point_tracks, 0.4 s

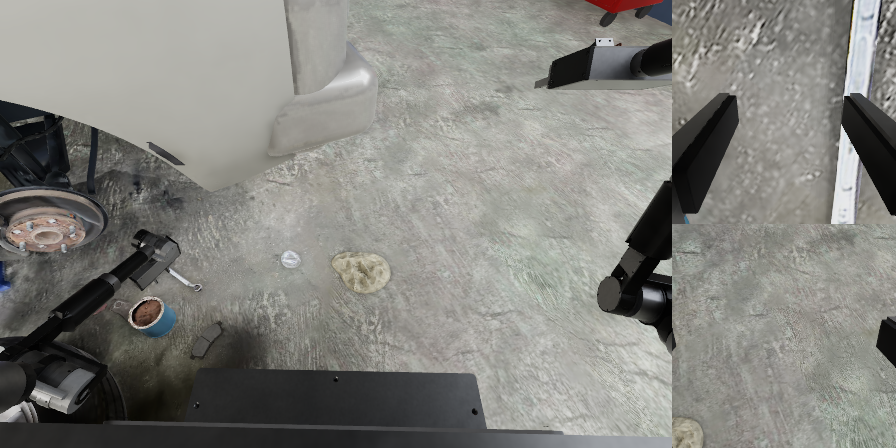R 429 -263 600, 2 -25 97, 100 1 -1, 82. L -575 171 1054, -29 45 84, 50 -68 53, 42. Base. Camera 1003, 0 -58 -81
0: (618.2, 70.0, 0.484)
1: (537.1, 83.9, 0.601)
2: (591.9, 84.2, 0.600)
10: (154.4, 263.1, 0.953)
11: (168.9, 268.7, 1.071)
12: (153.8, 283.1, 1.038)
base: (0.000, 0.000, 0.000)

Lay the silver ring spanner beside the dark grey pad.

0: (618.2, 70.1, 0.484)
1: (537.1, 84.0, 0.601)
2: (592.0, 84.2, 0.599)
10: (161.9, 259.2, 0.964)
11: (177.6, 264.7, 1.084)
12: (162.6, 278.9, 1.052)
